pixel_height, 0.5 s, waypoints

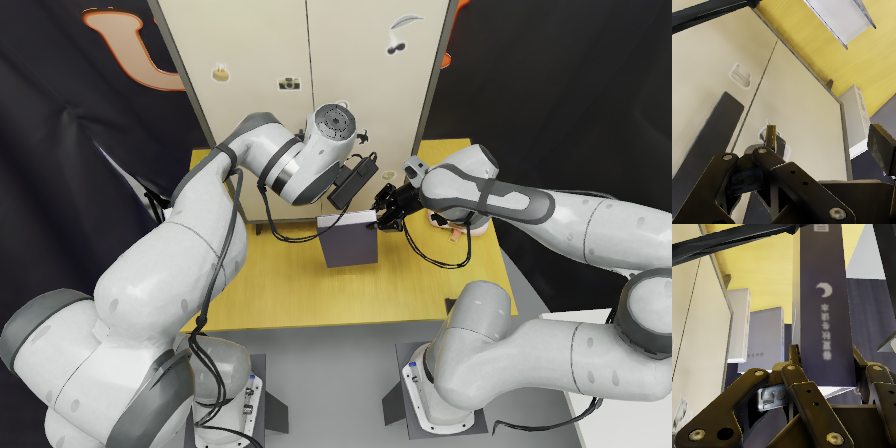R 85 910 521, -70 71 -5, 7 0 -100, 37. L -60 783 558, -16 93 33, -65 14 -74, 73. Camera 1313, -1 87 49, 100 1 0

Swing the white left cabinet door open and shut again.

R370220403500500500463 L304161570520559523485
